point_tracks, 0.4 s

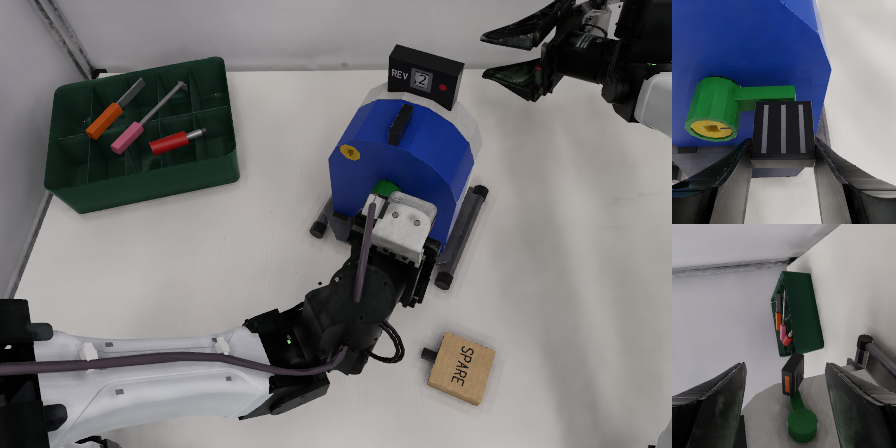R 226 -244 721, -73 -41 56, 26 59 76, 59. L 88 13 607, 47 -69 55, 88 39 -26, 40. Camera 703, -5 -50 -86
0: (575.7, 74.6, 0.654)
1: (492.6, 30.3, 0.691)
2: (493.4, 77.0, 0.751)
10: (365.5, 313.0, 0.540)
11: (431.9, 245.0, 0.599)
12: (386.2, 225.4, 0.615)

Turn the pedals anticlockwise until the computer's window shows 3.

0: (575.7, 74.6, 0.654)
1: (492.6, 29.9, 0.690)
2: (493.5, 77.3, 0.752)
10: (315.8, 278.3, 0.522)
11: (371.5, 202.6, 0.585)
12: (356.0, 196.7, 0.590)
